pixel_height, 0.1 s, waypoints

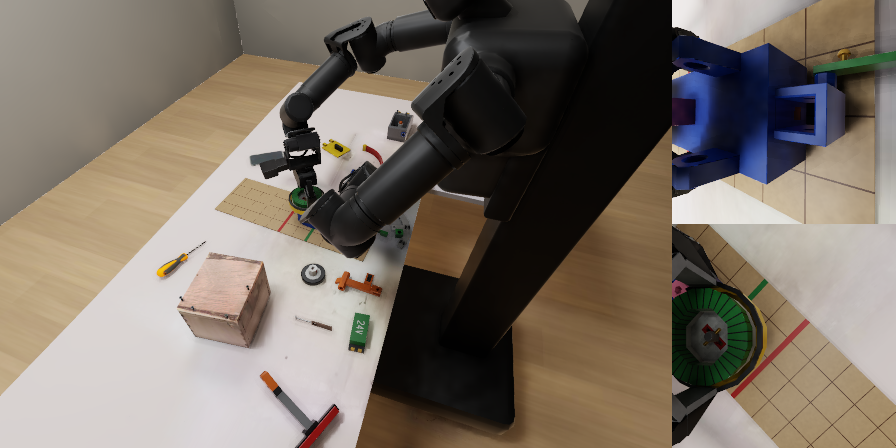R -93 757 827, 1 100 0, -36 0 93, 102. L -9 812 789, -45 87 21, -42 0 -91, 80. Camera 851, 0 73 68, 100 0 0

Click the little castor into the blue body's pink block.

R307198094500500499503 L332218039499499499459
